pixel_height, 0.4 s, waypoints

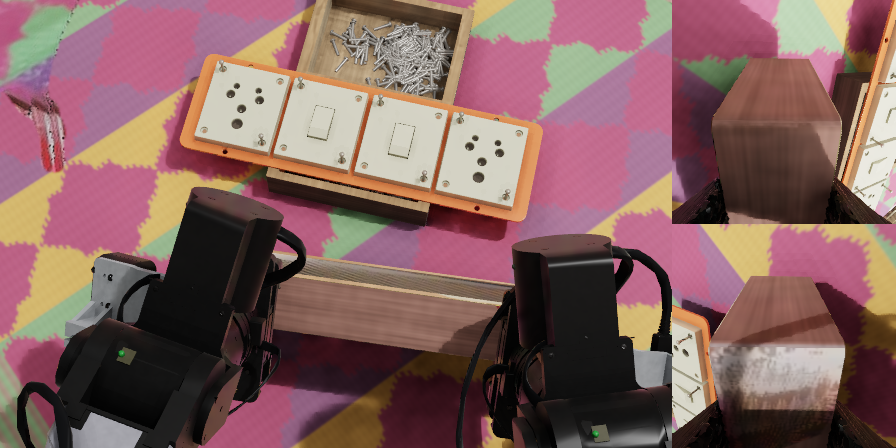R 136 814 205, 2 88 47, -13 47 -87, 42. L -76 815 236, 11 88 47, 13 -48 87, 42. Camera 922, -1 94 34, 100 1 0

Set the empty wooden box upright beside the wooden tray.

R533319117506500499497 L250277115507500498497
